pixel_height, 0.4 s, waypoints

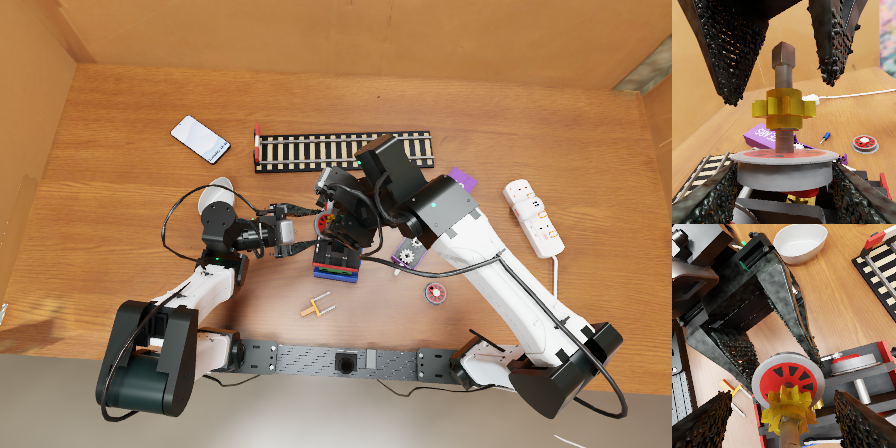R 1 643 219, -61 78 13, 38 15 91, 54. L -27 697 222, 99 2 13, 12 24 -96, 47. Camera 901, 1 95 31, 100 -1 0

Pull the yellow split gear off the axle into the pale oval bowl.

R337223242497502495499 L320227204500500500483
